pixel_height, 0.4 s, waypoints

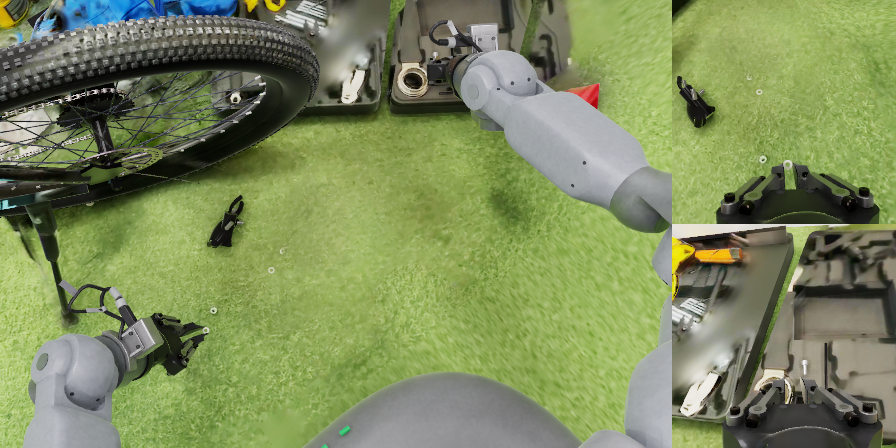R 169 1276 663, -18 81 55, 98 11 16, 17. L -210 1313 211, 39 86 32, 54 7 -84, 10. Camera 1390, 0 96 28, 100 0 0

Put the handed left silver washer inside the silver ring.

R417113178494477533501 L218319150529528498496
